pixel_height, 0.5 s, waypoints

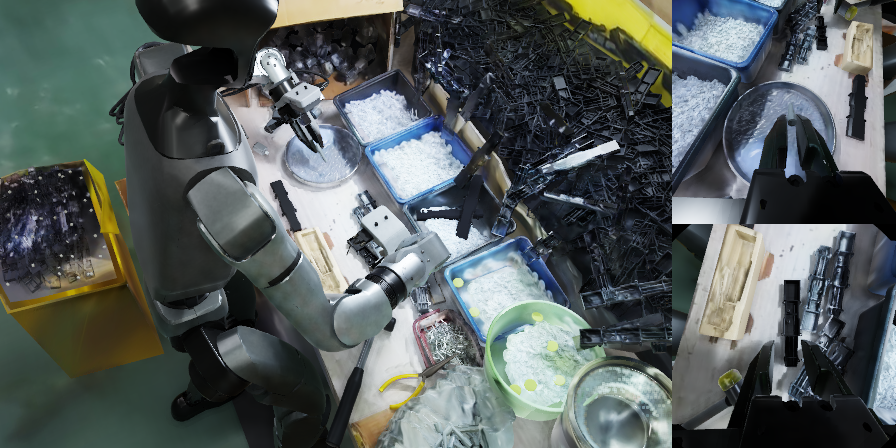R 78 958 553, -31 87 39, 80 1 60, 29. L -36 948 806, 52 61 -60, -75 -1 -66, 9. Camera 995, 0 83 55, 100 0 0

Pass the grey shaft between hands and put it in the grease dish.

R383267038499501501501 L314149032501499503491
